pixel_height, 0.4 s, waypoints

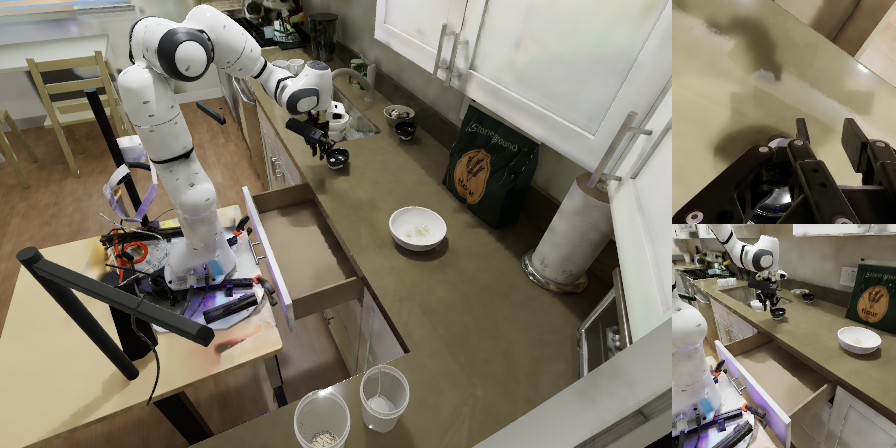R -66 730 1151, -4 99 13, -80 -11 59, 32. Camera 1013, 0 69 73, 100 0 0

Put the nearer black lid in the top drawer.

R327142292503472483500
